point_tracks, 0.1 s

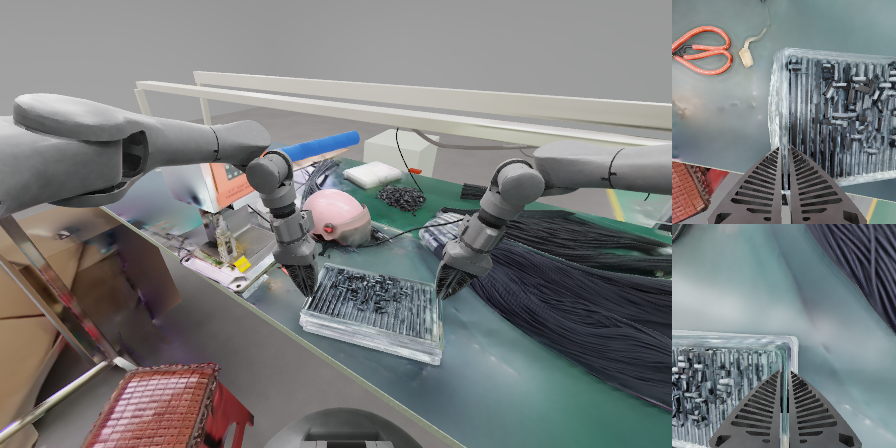R 277 183 711, -21 80 57, 94 33 -11, 7. L -70 178 713, 18 86 48, 94 -1 -33, 7. Base. Camera 617, 0 -84 -54
0: (463.2, 260.9, 0.643)
1: (436.4, 291.9, 0.713)
2: (446.4, 295.6, 0.710)
10: (297.9, 255.2, 0.655)
11: (314.0, 292.0, 0.709)
12: (304.8, 291.3, 0.718)
base: (0.000, 0.000, 0.000)

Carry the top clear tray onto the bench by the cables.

0: (463.5, 257.8, 0.641)
1: (437.8, 289.1, 0.712)
2: (445.3, 291.8, 0.710)
10: (298.8, 253.4, 0.655)
11: (314.0, 290.1, 0.710)
12: (307.1, 289.6, 0.716)
